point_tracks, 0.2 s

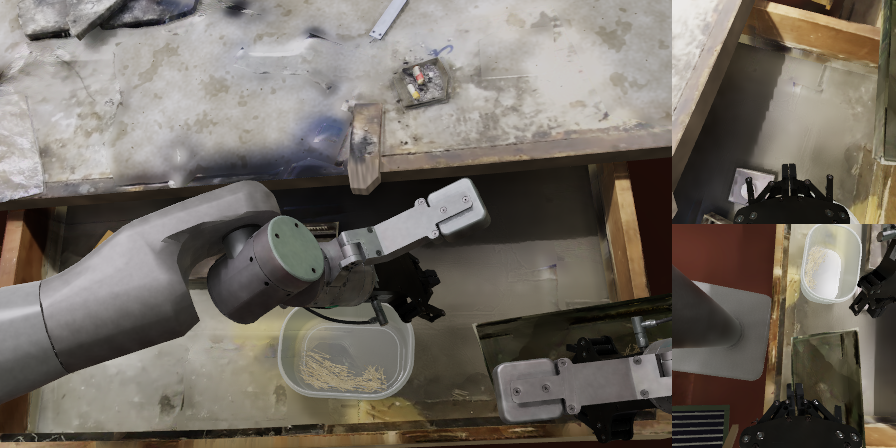R 217 158 672, -28 31 91, -11 -95 29, 2. L 100 61 786, 62 9 78, 35 86 -37, 1. Camera 845, -16 -38 -91
0: (656.7, 378.6, 0.564)
1: (570.9, 406.2, 0.669)
2: (566.0, 381.7, 0.676)
10: (361.9, 277.0, 0.693)
11: (431.2, 288.6, 0.783)
12: (423.7, 271.7, 0.790)

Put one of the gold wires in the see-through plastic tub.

0: (656.7, 378.4, 0.564)
1: (570.7, 404.7, 0.669)
2: (566.3, 382.8, 0.675)
10: (339.1, 297.0, 0.692)
11: (407.9, 300.6, 0.785)
12: (398.5, 285.5, 0.793)
